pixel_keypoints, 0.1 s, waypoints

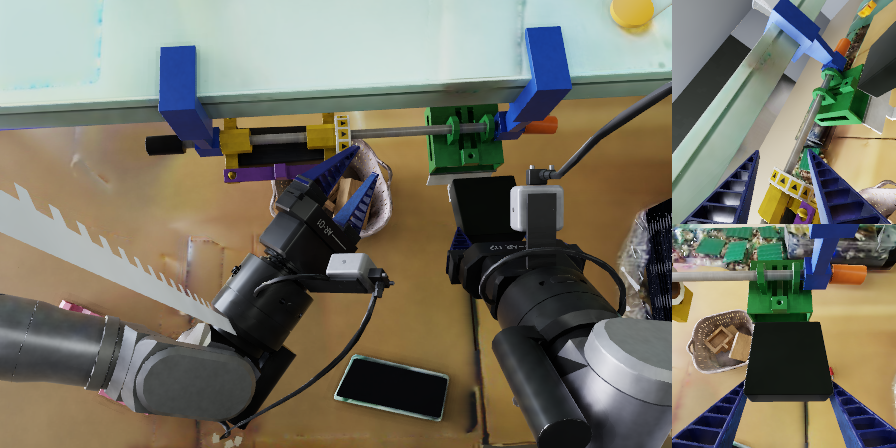R 189 8 606, -4 -49 87, 100 -5 2, 77. L 32 -67 584, 61 -77 19, 48 55 69, 49. Camera 924, 0 -24 -97

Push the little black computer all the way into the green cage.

R692597499633511501678507499 L477522565550437555539396547
